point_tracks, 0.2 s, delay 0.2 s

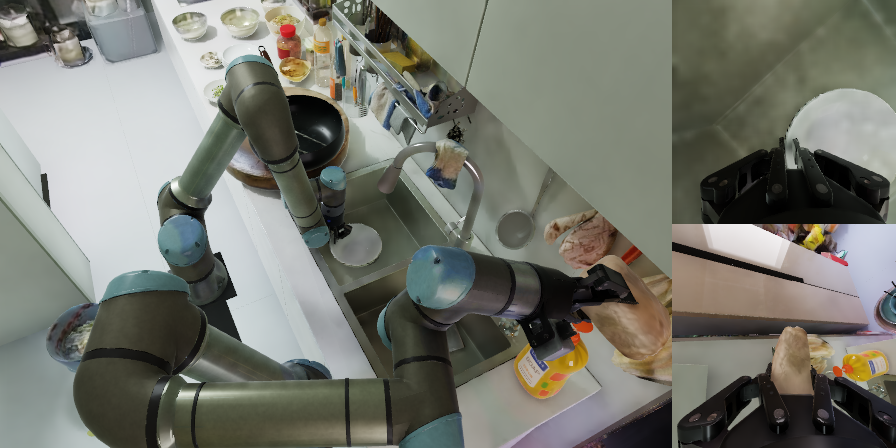R 394 118 664, 91 19 37, -40 60 69, 54. L -11 54 1592, 0 62 78, 96 22 -18, 15. Camera 1334, 0 -62 -79
0: (547.9, 295.3, 0.620)
1: (631.3, 293.4, 0.639)
2: (589.3, 317.7, 0.690)
10: (332.6, 217.7, 1.498)
11: (337.6, 240.8, 1.589)
12: (327.9, 238.4, 1.595)

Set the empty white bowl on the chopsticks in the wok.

0: (547.9, 295.2, 0.620)
1: (621.0, 299.3, 0.651)
2: (598.2, 312.5, 0.678)
10: (332.6, 215.1, 1.487)
11: (335.6, 238.0, 1.579)
12: (330.0, 236.6, 1.583)
